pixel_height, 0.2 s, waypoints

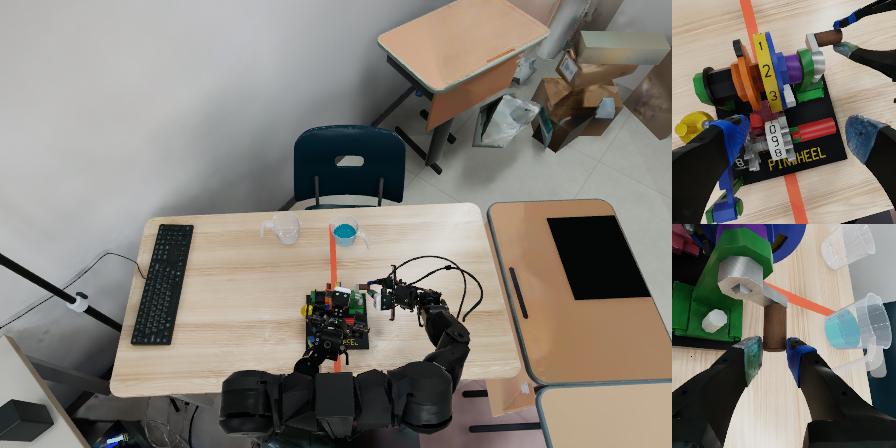R 82 1162 446, -79 46 40, 1 -65 76, 17. L 0 1085 348, 15 76 63, 97 -1 -23, 71. Camera 1242, -1 87 50, 100 2 0

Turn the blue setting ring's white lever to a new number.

R369288079501501499486 L342310158502499499501
